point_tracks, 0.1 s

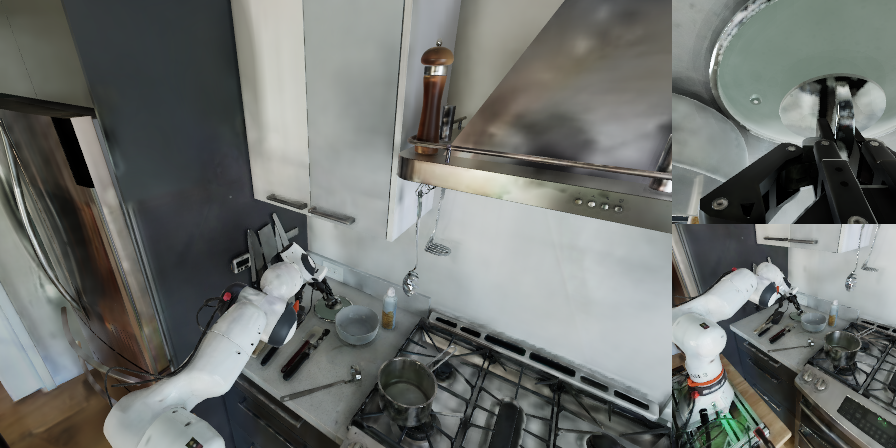R -7 340 1449, 55 72 43, -14 -43 89, 14. Camera 988, 0 -90 -44
0: (319.1, 283.2, 1.398)
1: (335.0, 303.0, 1.434)
2: (334.0, 298.2, 1.464)

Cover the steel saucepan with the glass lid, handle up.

0: (318.3, 281.3, 1.400)
1: (334.0, 300.1, 1.442)
2: (333.4, 297.2, 1.460)
